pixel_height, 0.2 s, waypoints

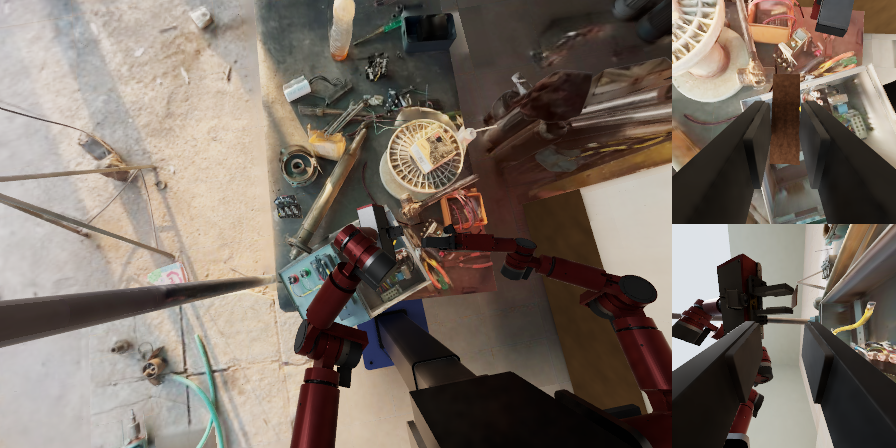R 266 789 48, -100 -1 3, -1 100 0, 30. L 155 786 71, 48 87 11, 21 0 -98, 21. Camera 1009, 0 99 13, 100 0 0

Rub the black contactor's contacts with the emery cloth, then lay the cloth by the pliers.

R428243220500500500499 L401240235500523500498
